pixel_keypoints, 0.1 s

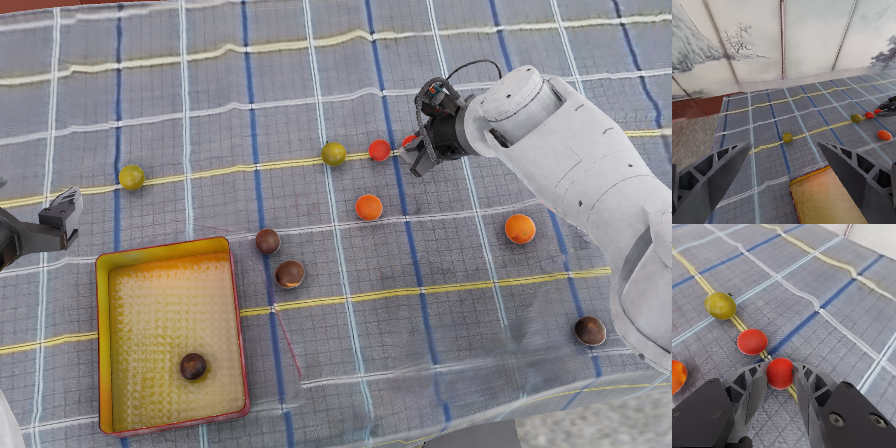R 118 -120 1017, -45 1 89, 61 -73 32, 27. L -332 -38 740, 11 -50 86, 99 14 -5, 79. Camera 901, 0 -40 -92

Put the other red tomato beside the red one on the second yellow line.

R626367500567401499586366500
